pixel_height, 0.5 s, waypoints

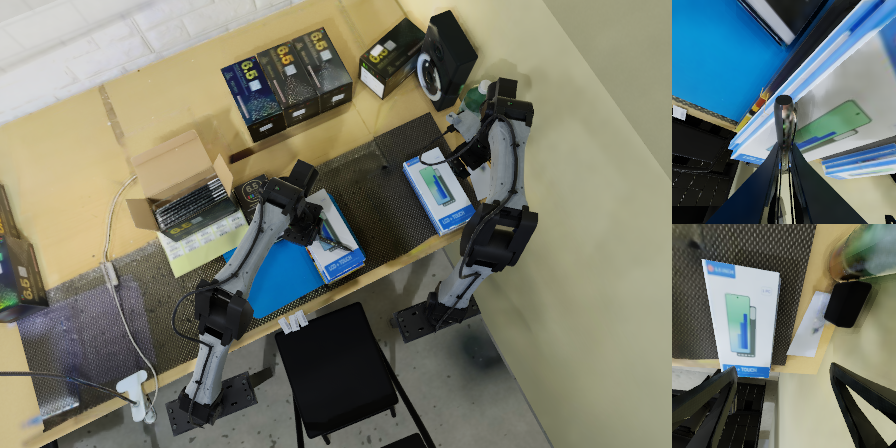R 325 990 411, 1 100 3, 82 -2 58, 98. L -56 1051 238, 31 94 -15, 37 3 93, 11. Camera 1139, -1 97 25, 100 1 0

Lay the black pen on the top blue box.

R472160149500500500501 L318233088503498498495
